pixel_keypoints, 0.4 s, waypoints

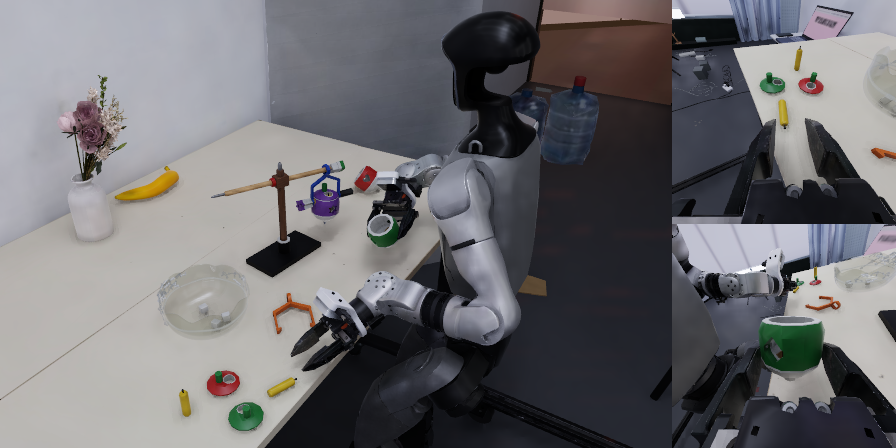R 99 19 1172, -36 70 -61, -88 -4 48, 60. L -56 213 941, -78 58 -21, -54 -48 69, 32. Camera 718, 0 -85 -52

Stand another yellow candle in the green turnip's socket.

R567455500565516503534513497 L520628504458691497474716501
